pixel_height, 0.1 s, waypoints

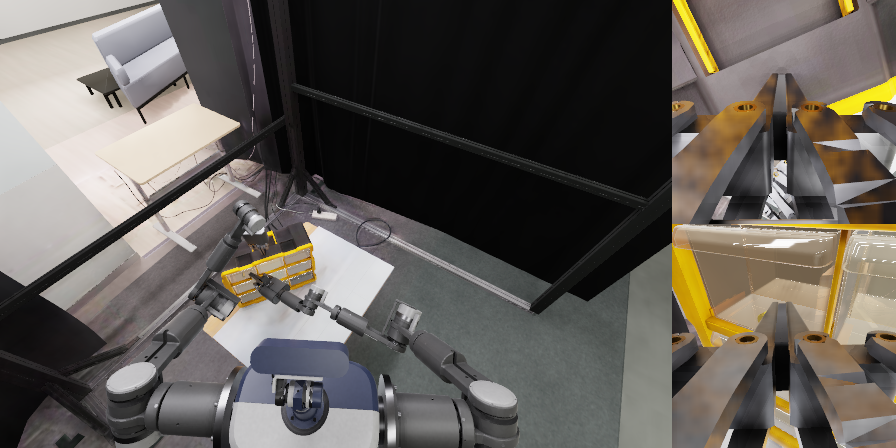R -360 1106 654, -76 28 59, 62 0 79, 0. L -308 1023 721, -1 98 18, 100 0 1, 0. Camera 1355, 0 76 65, 100 0 0

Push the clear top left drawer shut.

R253277251500499500500 L263251336500500500500
